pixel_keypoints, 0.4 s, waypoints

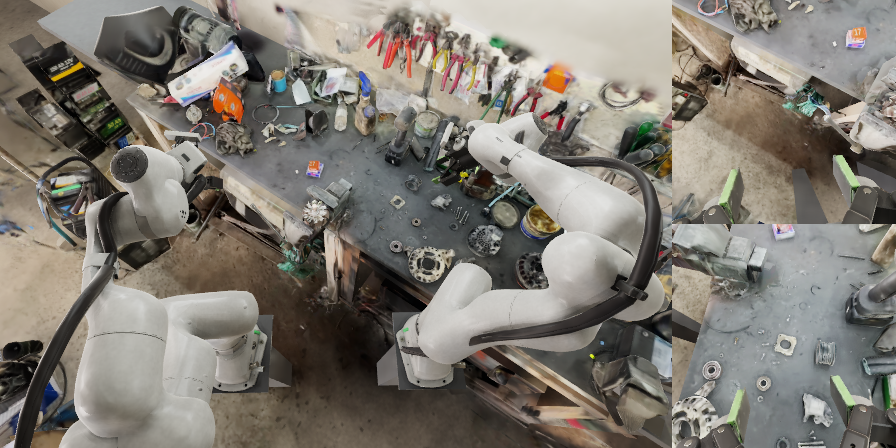R 332 -173 1161, -52 23 82, 31 -84 43, 81. L -373 -103 972, -1 1 100, 100 -1 1, 88. Camera 1207, 0 -46 -89

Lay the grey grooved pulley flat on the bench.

R620386587597435566589401566
